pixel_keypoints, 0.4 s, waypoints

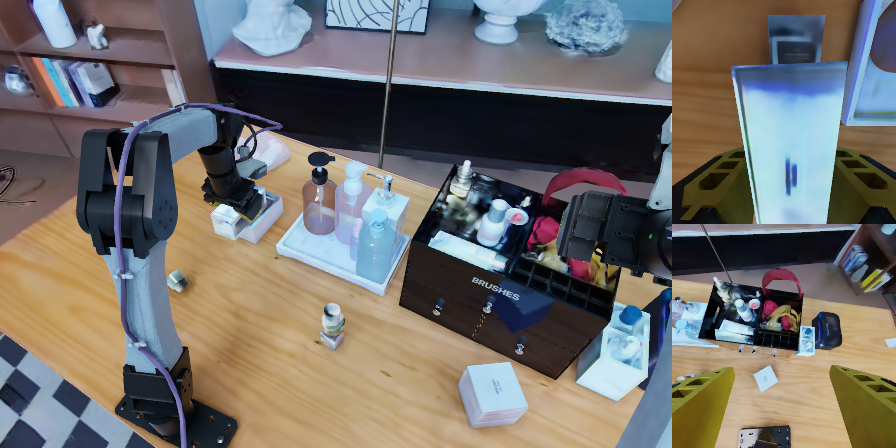R 304 20 415, 32 4 95, 92 23 -32, 93. L -209 -26 877, 6 61 79, 90 31 -31, 50. Camera 705, 0 -69 -72

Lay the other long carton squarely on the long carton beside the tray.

R854531501734510503862553498 L390410497413467511402462496
